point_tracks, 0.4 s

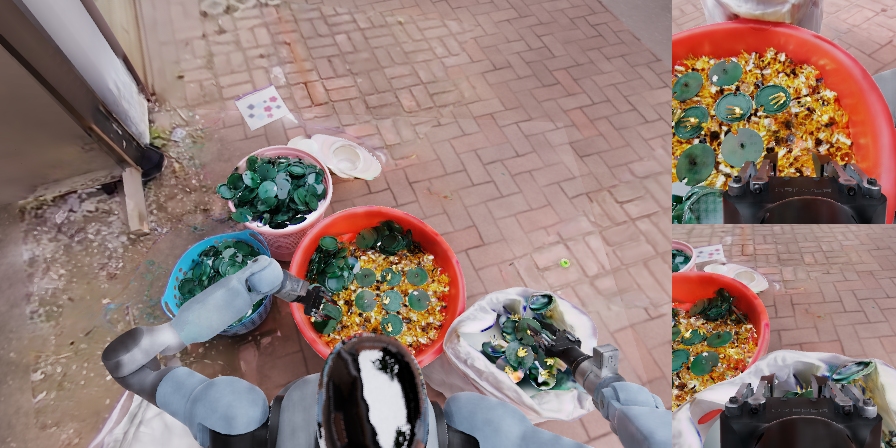R 537 270 1028, -14 -31 94, 98 -15 10, 40. L 0 276 1193, 65 48 60, -33 88 -34, 39. Camera 1694, 2 -47 -88
0: (567.6, 352.3, 0.915)
1: (525.4, 326.3, 1.025)
2: (546.2, 322.5, 1.031)
10: (309.6, 298.7, 1.122)
11: (332.9, 321.6, 1.183)
12: (339.2, 303.6, 1.203)

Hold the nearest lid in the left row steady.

done
